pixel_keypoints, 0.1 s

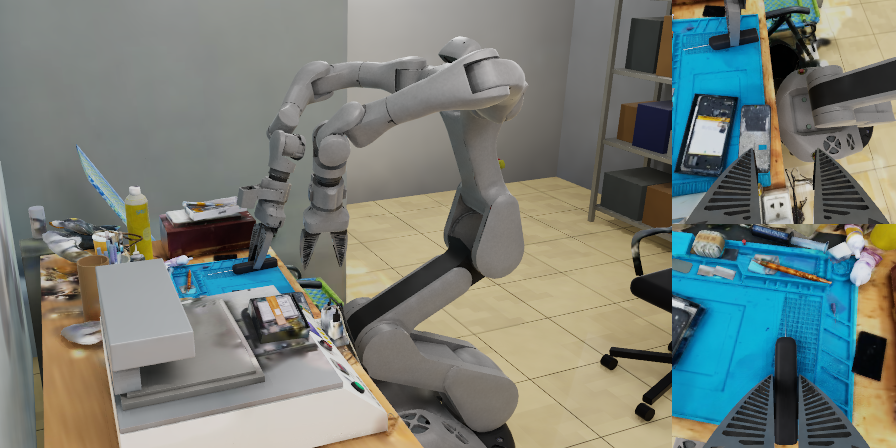R -224 104 2007, -27 94 19, -47 -30 83, 29. L -33 91 1735, -6 79 61, 97 -8 21, 76. Camera 814, 0 -94 -34

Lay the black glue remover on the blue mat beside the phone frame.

R431485497422550499416542496 L489498500506554500467559500
